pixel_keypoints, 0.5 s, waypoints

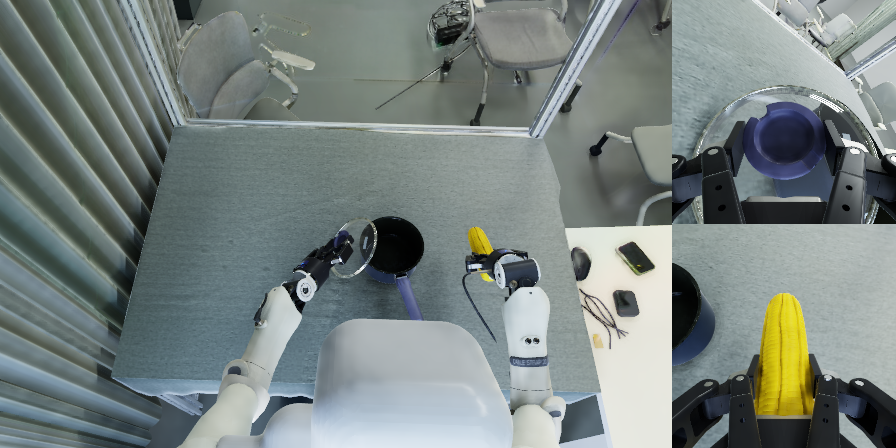R 355 75 1169, -2 -11 99, 99 -14 0, 46. L 15 44 1274, 52 -55 65, 70 -16 -69, 62. Camera 1227, 0 -48 -88

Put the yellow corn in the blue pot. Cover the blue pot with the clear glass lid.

R665562500643548500652546500 L472558472504515487493518465
